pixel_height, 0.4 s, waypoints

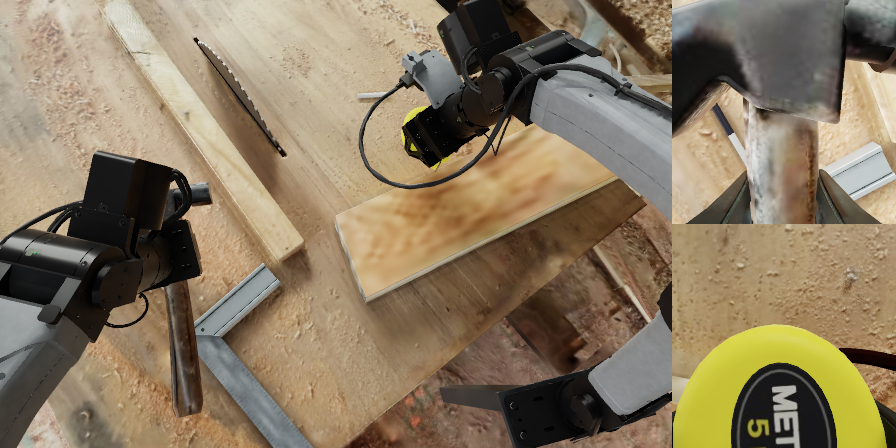R 140 587 350, -24 94 26, 78 3 62, 75. L -213 553 159, -10 93 35, 97 0 26, 31. Camera 701, 0 94 34, 100 0 0

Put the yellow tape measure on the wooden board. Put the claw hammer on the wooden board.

R486138124502531498460 L219247138495529499469
